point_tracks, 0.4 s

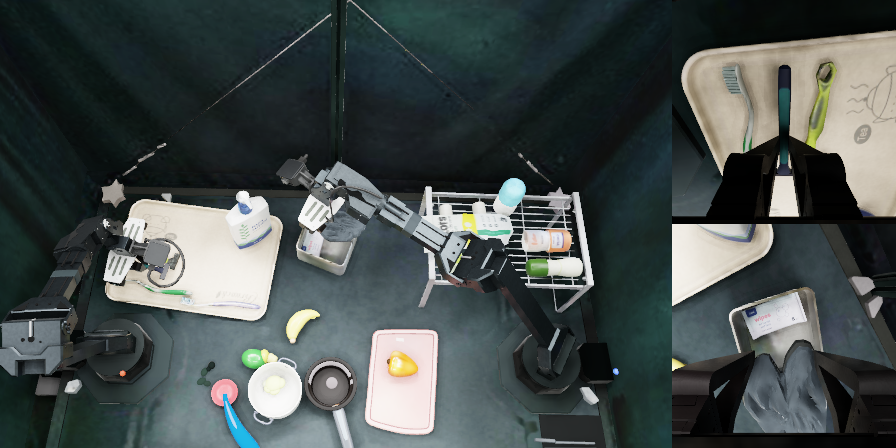R -30 -18 1298, -15 34 93, 56 -74 36, 50. L -444 96 1349, 18 43 88, 23 -89 39, 7. Camera 1304, 1 -44 -90
0: (330.0, 195.2, 1.186)
1: (313.4, 227.9, 1.285)
2: (331.5, 204.4, 1.310)
10: (117.2, 244.7, 1.243)
11: (146.0, 259.9, 1.355)
12: (141.8, 270.8, 1.344)

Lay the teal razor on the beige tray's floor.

0: (322.3, 199.4, 1.206)
1: (305.8, 229.4, 1.305)
2: (321.6, 208.3, 1.329)
10: (120.6, 250.3, 1.263)
11: (148.4, 267.8, 1.371)
12: (145.1, 276.0, 1.363)
